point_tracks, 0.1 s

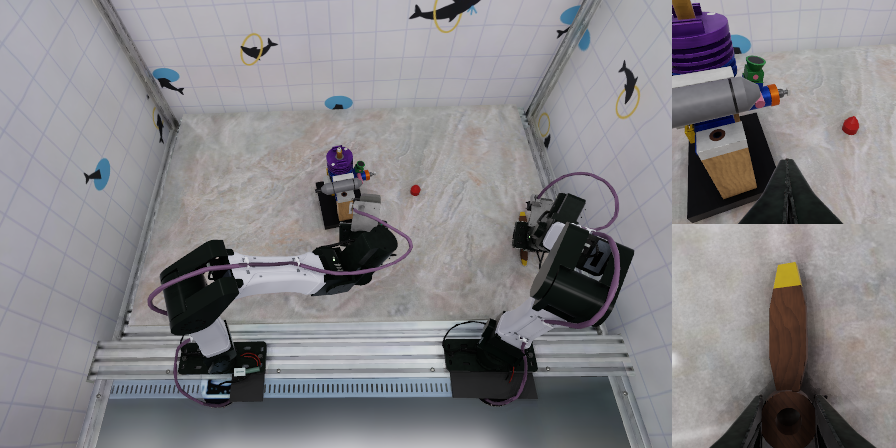R 495 31 1025, 14 -1 99, 98 15 -14, 27. L 71 -30 893, 15 -68 71, 99 10 -12, 0. Camera 945, -4 -49 -87
0: (542.3, 238.0, 0.906)
1: (515.5, 234.7, 1.028)
2: (534.1, 237.3, 1.022)
10: (361.3, 249.4, 0.808)
11: (371.3, 211.5, 0.892)
12: (362.5, 210.6, 0.894)

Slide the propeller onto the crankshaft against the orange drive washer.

0: (542.6, 237.3, 0.905)
1: (517.0, 234.2, 1.027)
2: (533.0, 236.5, 1.022)
10: (361.2, 249.4, 0.808)
11: (371.2, 211.5, 0.892)
12: (362.5, 210.6, 0.894)
